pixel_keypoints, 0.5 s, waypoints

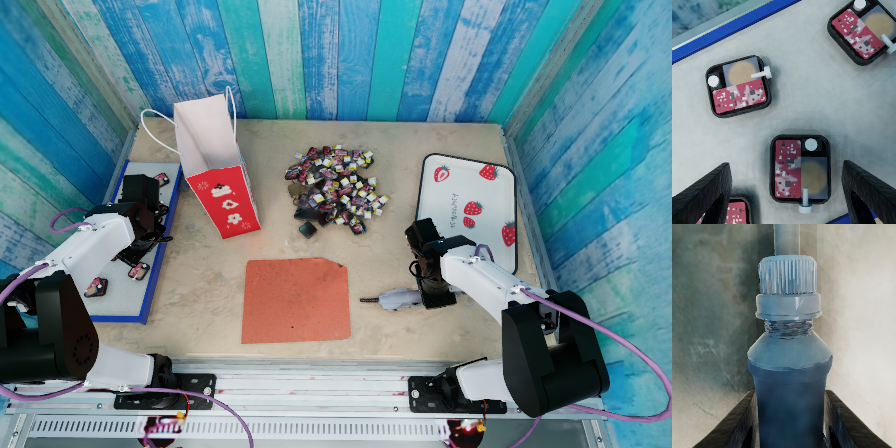R 231 165 847, 20 44 88, 13 87 -47, 32. L -466 50 833, -53 24 81, 42 -76 50, 59. Camera 839, 2 -47 -88

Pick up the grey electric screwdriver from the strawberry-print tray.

R600586497597602489600615506 L302513487310507487288544495
